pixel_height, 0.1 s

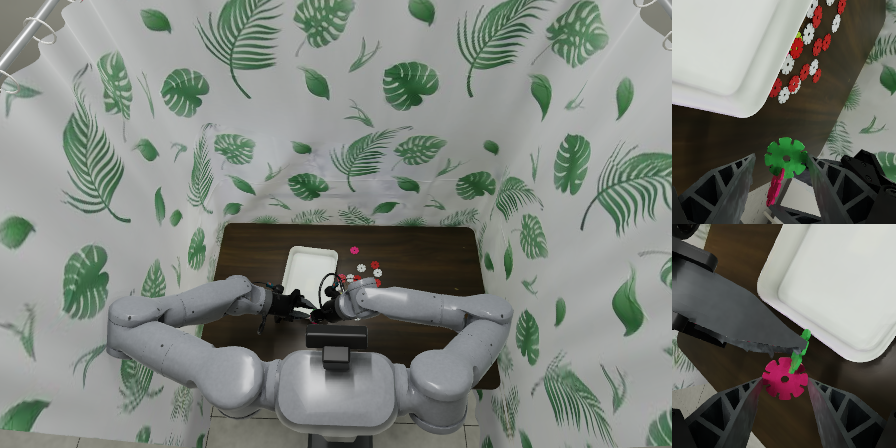R -78 1198 380, -58 82 3, 77 53 37, 31. L -94 1203 399, 81 58 -2, 55 -75 37, 38. Camera 1320, -1 85 52, 100 1 0

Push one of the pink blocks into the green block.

R316320121499499500494 L312313117498498500499
